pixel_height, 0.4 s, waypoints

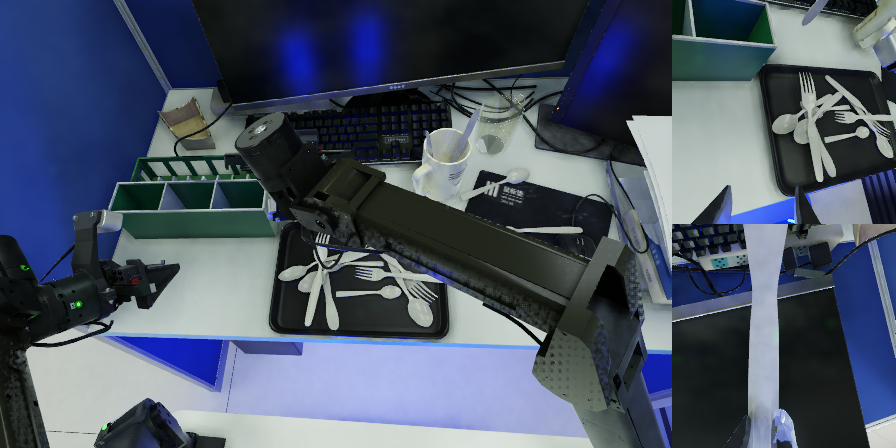R -117 479 427, -23 42 87, -96 -22 -15, 9. L -280 517 235, 51 63 59, 85 -47 -24, 31. Camera 723, -8 87 49, 100 9 0

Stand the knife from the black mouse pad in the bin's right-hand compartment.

R236128253513467497491 L165270206500500500499
